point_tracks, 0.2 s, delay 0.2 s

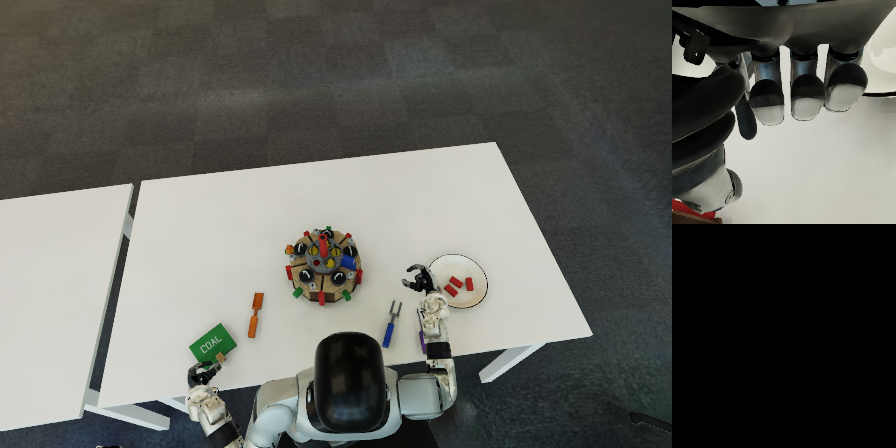R 209 155 1141, -74 -2 67, -51 67 -54, 31, tips -13 -75 136, -14 -119 135, 2 -82 86, 16 -84 82, 28 -86 76. L -327 379 1039, 42 -46 78, -84 13 52, 30, tips 15 75 136, 13 119 134, 17 82 84, 30 83 78, 44 87 71. Camera 1121, -2 -56 -83
0: (444.2, 281.5, 1.061)
1: (410.1, 270.1, 1.155)
2: (402.9, 282.9, 1.128)
3: (-0.013, -0.075, 0.136)
4: (-0.014, -0.119, 0.135)
5: (0.002, -0.082, 0.086)
6: (0.016, -0.084, 0.082)
7: (0.028, -0.086, 0.076)
10: (182.2, 401.8, 0.945)
11: (208.5, 364.4, 1.052)
12: (221.0, 365.6, 1.026)
13: (0.015, 0.075, 0.136)
14: (0.013, 0.119, 0.134)
15: (0.017, 0.082, 0.084)
16: (0.030, 0.083, 0.078)
17: (0.044, 0.087, 0.071)

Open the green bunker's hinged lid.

0: (444.2, 281.5, 1.061)
1: (410.3, 269.8, 1.156)
2: (402.7, 283.2, 1.127)
4: (-0.014, -0.118, 0.135)
10: (193.5, 408.8, 0.963)
11: (214.2, 368.4, 1.067)
12: (225.4, 366.2, 1.036)
14: (0.013, 0.118, 0.134)
